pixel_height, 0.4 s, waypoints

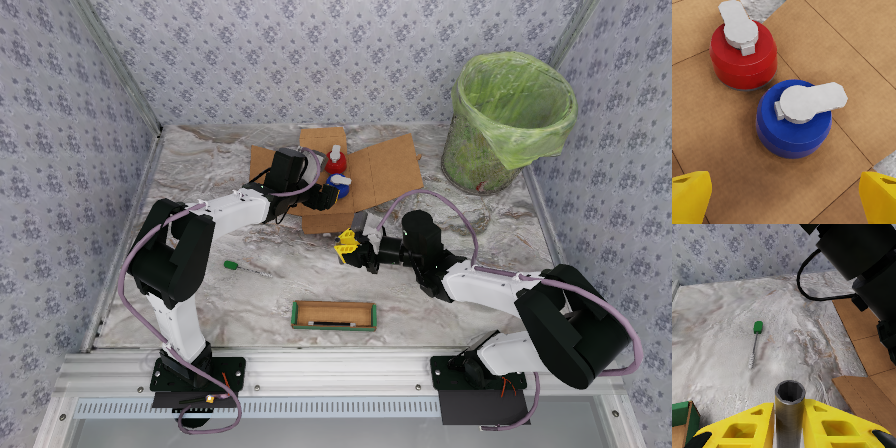R 7 702 355, -94 24 26, 27 1 96, 13. L -50 765 558, 46 65 61, 84 -11 -53, 76. Camera 853, -1 87 50, 100 1 0

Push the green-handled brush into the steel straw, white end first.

R342244151500500500487 L300198099482458495491
